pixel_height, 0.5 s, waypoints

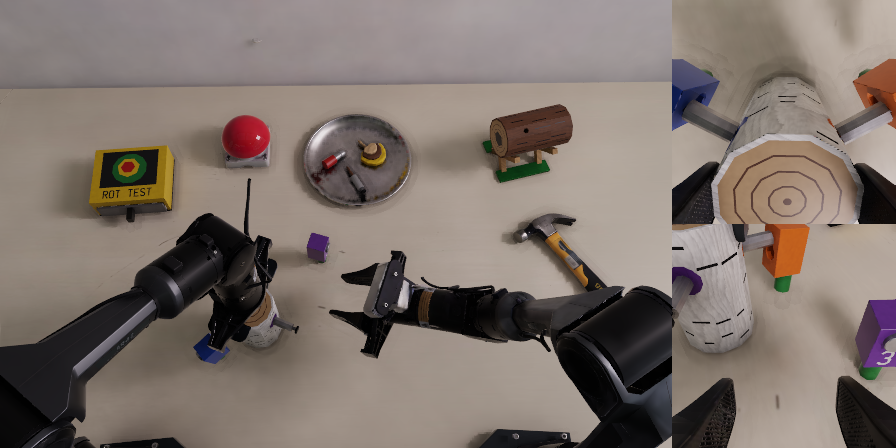R 10 798 252, -84 48 27, 31 0 95, 53. L -131 761 225, 0 100 -1, 34 0 94, 70. Camera 876, 0 90 43, 100 0 0

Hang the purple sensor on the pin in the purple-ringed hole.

R355260066498497497501 L249307115500500500480
